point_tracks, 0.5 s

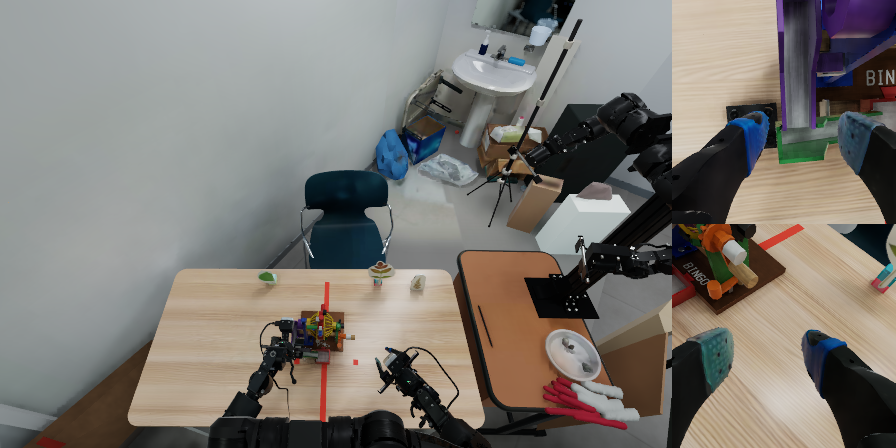R 148 421 1068, -52 -33 79, 74 -64 22, 37. L -153 418 1160, 12 14 98, 99 3 -12, 41. Camera 1273, -1 -62 -78
0: (407.5, 380.3, 0.974)
1: (375.6, 360.6, 1.062)
2: (388.1, 347.8, 1.074)
10: (283.2, 351.2, 1.043)
11: (301.0, 343.8, 1.157)
12: (284.0, 342.5, 1.164)

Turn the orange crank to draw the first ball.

0: (400.6, 364.2, 1.040)
1: (369.2, 353.0, 1.123)
2: (373.8, 337.7, 1.120)
10: (242.0, 372.2, 0.974)
11: (277.1, 355.4, 1.069)
12: (252.4, 344.0, 1.097)
